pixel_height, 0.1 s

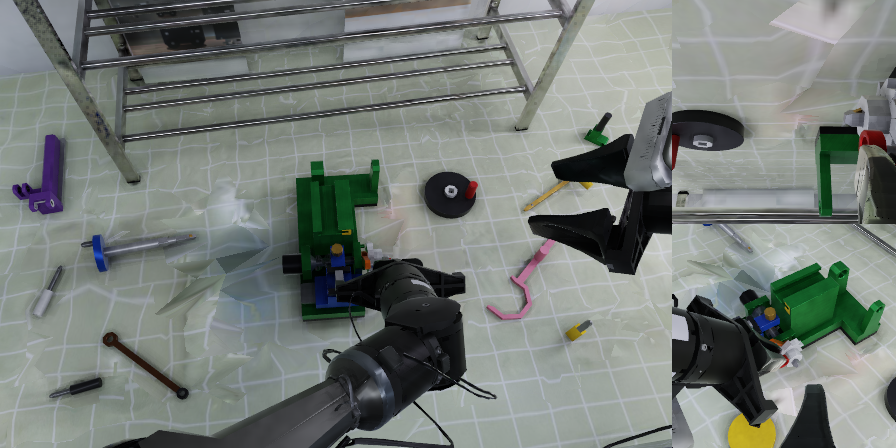R 208 413 255, -71 58 39, 47 -3 88, 60. L 69 590 256, -4 77 64, -100 0 -7, 7. Camera 676, 0 88 48, 100 0 0

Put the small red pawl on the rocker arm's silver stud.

R556196263500500500501 L388270085500499499493
